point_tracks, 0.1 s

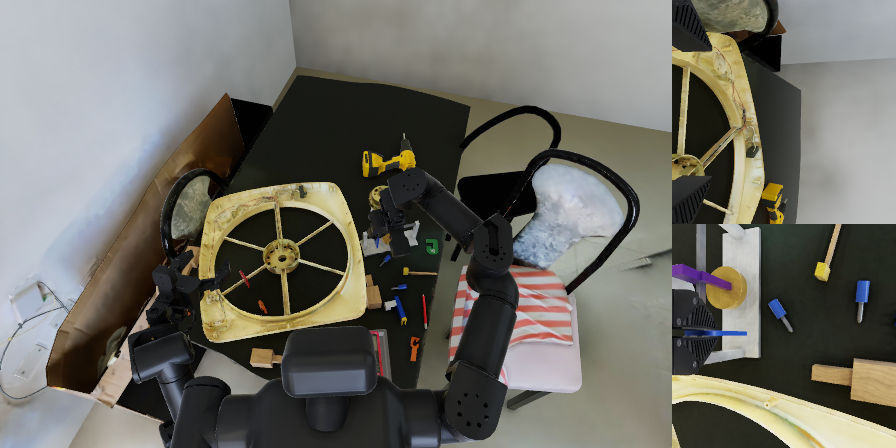R 133 34 1259, -4 31 95, -97 20 -11, 5. L -357 84 1123, 25 -61 75, 97 18 -17, 108. Camera 1185, -2 -57 -82
0: (382.6, 222.8, 1.145)
1: (380.5, 233.6, 1.260)
2: (373.1, 235.1, 1.258)
10: (191.1, 283.0, 1.034)
11: (233.3, 257.4, 1.112)
12: (193.2, 248.7, 1.135)

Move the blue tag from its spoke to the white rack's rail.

0: (382.2, 222.3, 1.148)
1: (379.3, 233.2, 1.263)
2: (373.4, 234.4, 1.260)
